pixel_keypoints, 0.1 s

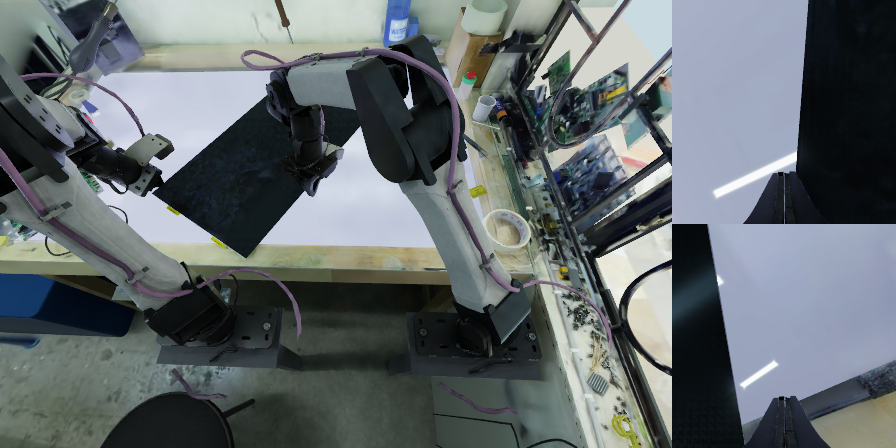R -55 -75 655, 0 68 73, 85 38 -35, 0. L -420 -99 679, 6 10 99, 86 50 -10, 0. Camera 549, -2 -49 -87

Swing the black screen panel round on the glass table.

R471374474470442482477446483 L287425506332454501325449503
